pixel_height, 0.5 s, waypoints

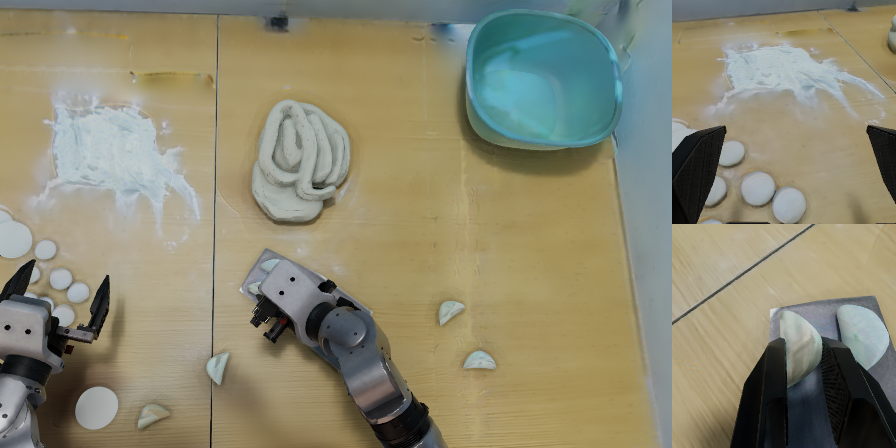R 30 821 114, -58 69 42, 60 2 80, 16. L -203 760 121, 19 32 93, 98 -1 -19, 82. Camera 839, 14 96 25, 99 -15 0

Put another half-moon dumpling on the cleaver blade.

R264291018502500499510 L068275079
